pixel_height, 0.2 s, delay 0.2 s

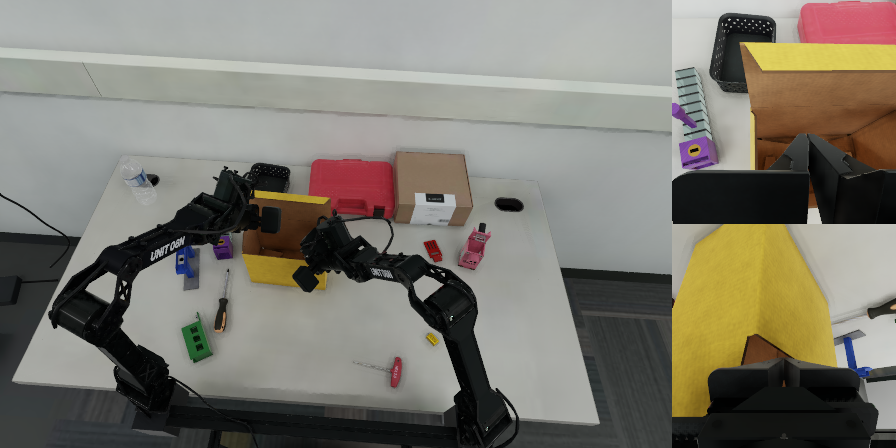R -52 949 518, -58 70 42, -59 0 -81, 0. L -187 832 570, 19 76 62, 98 -10 -17, 0. Camera 1136, 2 84 55, 100 -2 0

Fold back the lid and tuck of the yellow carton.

R309258184499500499500 L262210269494519513500
